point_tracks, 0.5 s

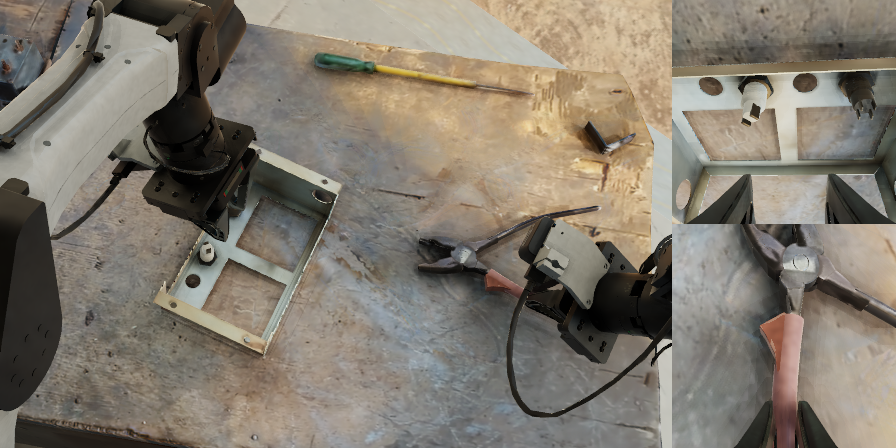R 210 77 797, -54 3 84, 49 -80 34, 12. L -110 -8 756, 15 56 81, 42 -78 46, 36. Camera 759, 5 -46 -89
0: (636.3, 304.5, 0.696)
1: (530.4, 310.2, 0.791)
2: (542.9, 284.3, 0.802)
10: (187.4, 136.8, 0.659)
11: (238.8, 194.5, 0.769)
12: (211.1, 238.5, 0.743)

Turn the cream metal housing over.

0: (624.6, 319.1, 0.702)
1: (515.5, 319.0, 0.792)
2: (522.9, 303.4, 0.800)
10: (191.0, 138.4, 0.657)
11: (245.7, 196.7, 0.766)
12: (218.7, 240.6, 0.740)
